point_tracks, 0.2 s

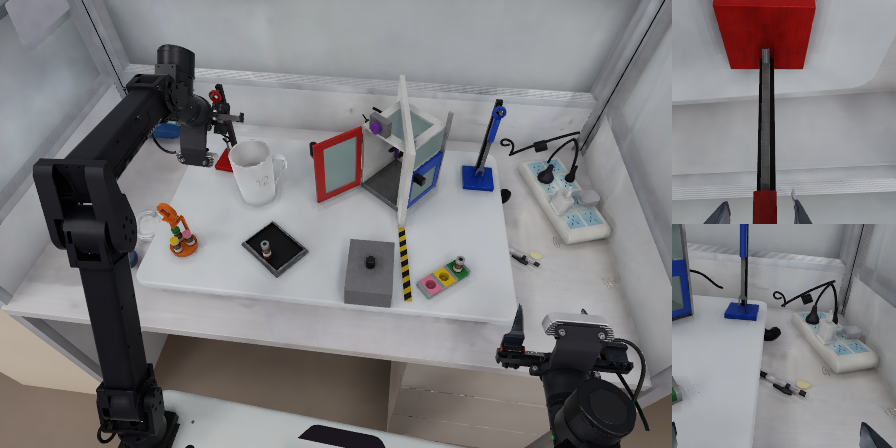R 330 140 657, 17 -71 68, 98 5 -19, 88. L -252 -216 910, 14 -4 99, -98 -14 13, 30. Camera 710, -2 -62 -78
0: (567.4, 392.4, 0.575)
1: (514.4, 312.4, 0.667)
2: (590.5, 318.5, 0.646)
10: (189.7, 108.9, 0.791)
11: (205.7, 120.4, 0.913)
12: (228.0, 122.9, 0.906)

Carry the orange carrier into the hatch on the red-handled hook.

0: (567.5, 392.4, 0.575)
1: (514.5, 312.3, 0.667)
2: (590.6, 318.5, 0.646)
10: (191.6, 107.3, 0.795)
11: (206.5, 119.1, 0.917)
12: (229.0, 121.4, 0.911)
